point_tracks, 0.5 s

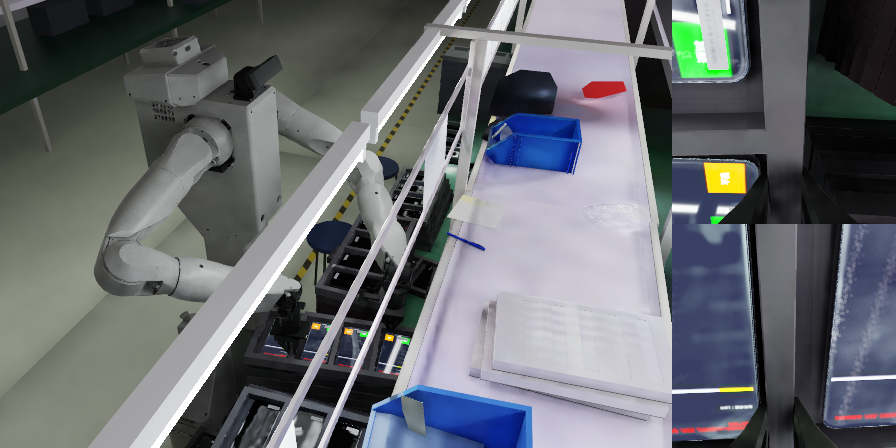R -125 361 1692, 1 83 56, 98 10 -16, 15. L 164 307 1789, -6 82 57, 18 -55 81, 20. Camera 1603, 0 -83 -56
0: (289.9, 319.3, 1.625)
1: (286.3, 349.5, 1.695)
2: (298.2, 351.1, 1.689)
10: (394.9, 295.8, 1.720)
11: (390.8, 321.0, 1.805)
12: (389.4, 330.1, 1.773)

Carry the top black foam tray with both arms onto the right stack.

0: (289.3, 323.0, 1.634)
1: (287.8, 353.2, 1.703)
2: (294.5, 354.2, 1.700)
10: (395.9, 298.8, 1.723)
11: (391.6, 326.0, 1.800)
12: (390.9, 330.6, 1.784)
